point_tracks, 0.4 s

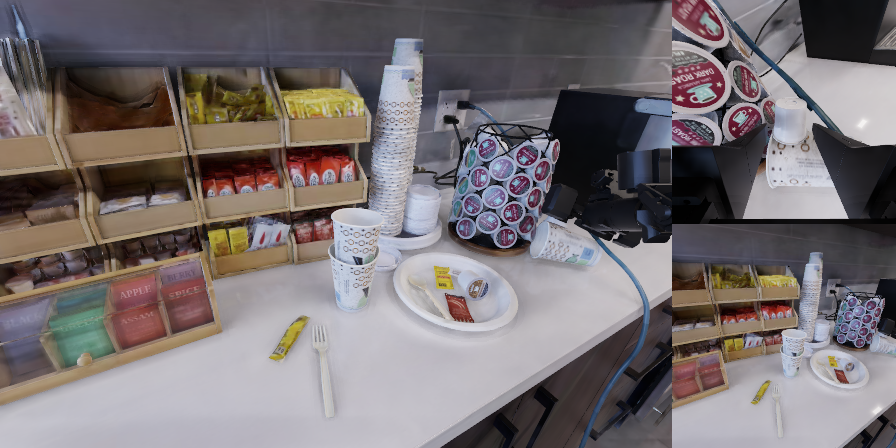R 503 -14 706, 1 1 100, 92 39 -1, 52. Camera 417, 2 -88 -47
0: (614.2, 215.6, 0.586)
1: (552.0, 211.0, 0.706)
2: (582.6, 223.9, 0.706)

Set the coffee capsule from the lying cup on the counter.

0: (610.8, 216.4, 0.593)
1: (549.8, 211.7, 0.713)
2: (579.8, 224.5, 0.713)
